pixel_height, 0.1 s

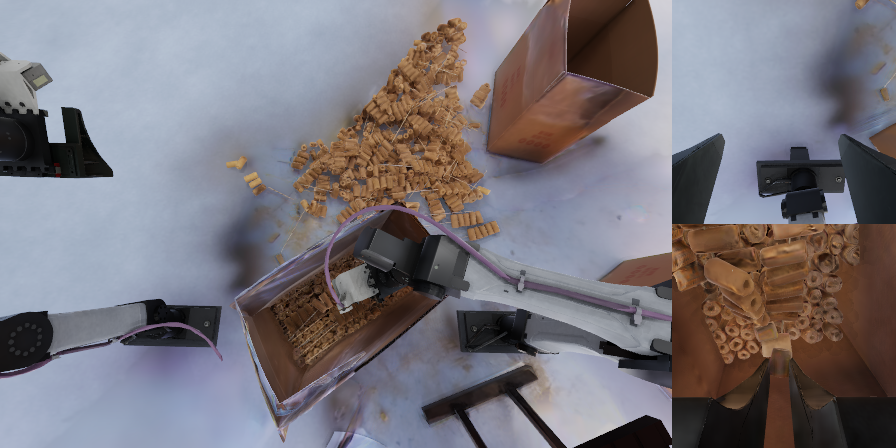R 102 627 68, -32 95 -4, -39 -9 91, 14. L -448 418 227, 2 89 46, 100 0 -4, 87. Camera 830, -1 96 28, 100 1 0

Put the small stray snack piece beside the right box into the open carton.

R381274168502493494497 L080168412500500500501
